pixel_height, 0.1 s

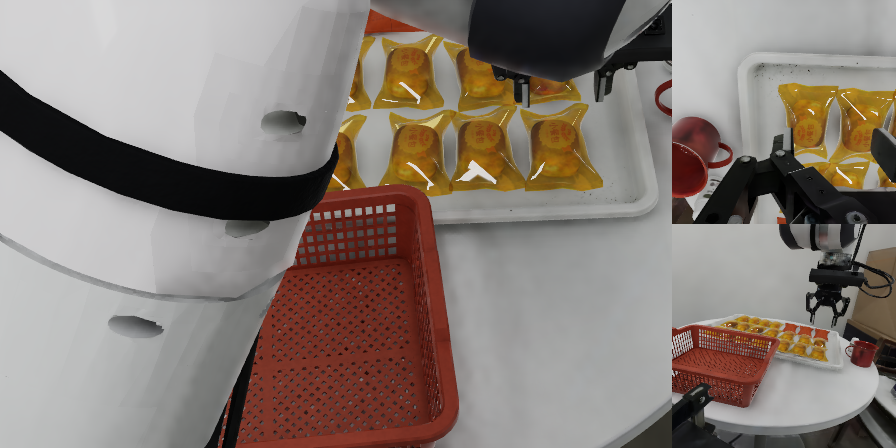R 126 696 718, 2 99 11, -100 2 3, 63. Camera 855, -9 76 64, 99 12 0

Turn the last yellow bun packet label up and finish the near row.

R563091158500500500499
